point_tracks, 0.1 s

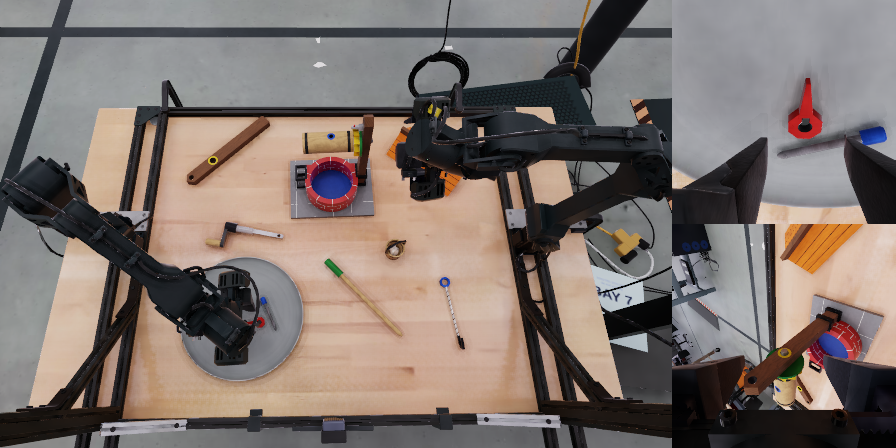R 139 -151 797, -38 -29 88, 2 94 33, 79. L -175 202 872, 33 32 89, -5 -93 36, 41. Camera 933, 2 -36 -93
0: (448.0, 154.1, 0.692)
1: (409.9, 118.1, 0.780)
2: (408.2, 170.4, 0.813)
10: (218.9, 313.2, 0.765)
11: (252.4, 306.2, 0.883)
12: (251.7, 336.1, 0.861)

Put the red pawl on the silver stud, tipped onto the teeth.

0: (448.0, 154.2, 0.692)
1: (409.9, 118.0, 0.781)
2: (408.2, 170.7, 0.813)
10: (220.3, 313.0, 0.770)
11: (253.3, 305.9, 0.888)
12: (252.7, 336.0, 0.865)
